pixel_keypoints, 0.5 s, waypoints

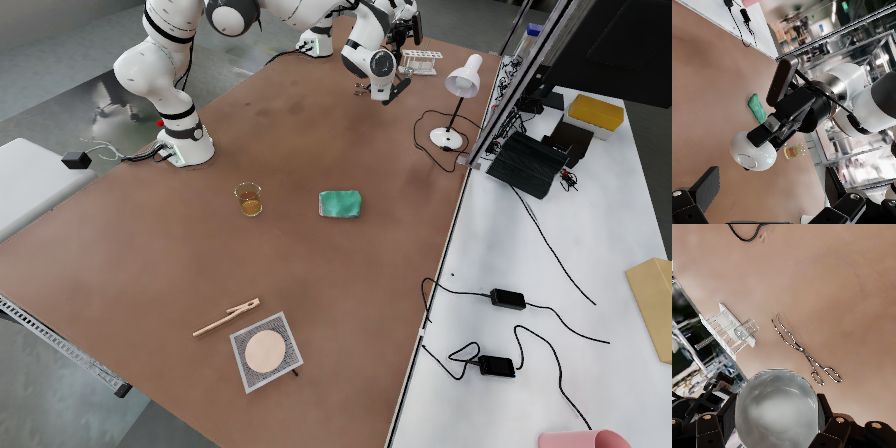R 191 -591 1134, 17 -35 92, -73 59 35, 68. L 222 -688 1134, -32 86 -41, -35 -51 -79, 89. Camera 760, 7 -58 -81

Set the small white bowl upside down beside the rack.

R542277476554269467543276460 L558229493550230484554271484
